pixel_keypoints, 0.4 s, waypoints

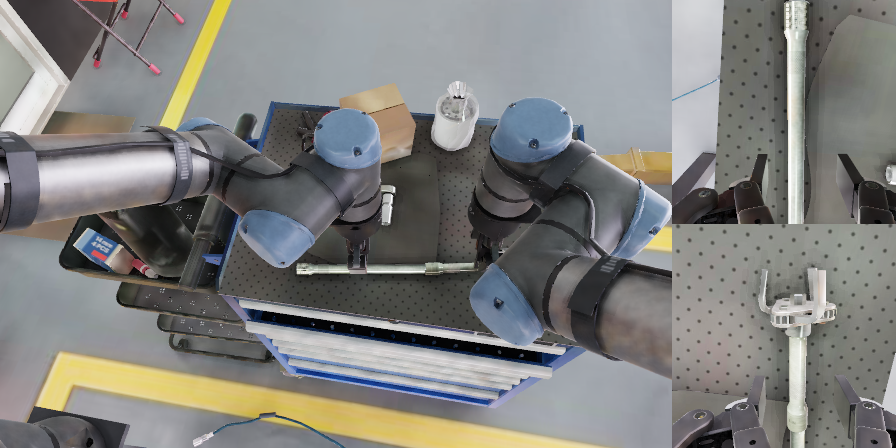R 235 41 775, 9 47 88, -4 88 -47, 48. L 41 47 804, 9 48 88, 5 -88 47, 48. Camera 816, -9 -47 -88

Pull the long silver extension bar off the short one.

R649516583634538569638587575 L522522580524543567524590572
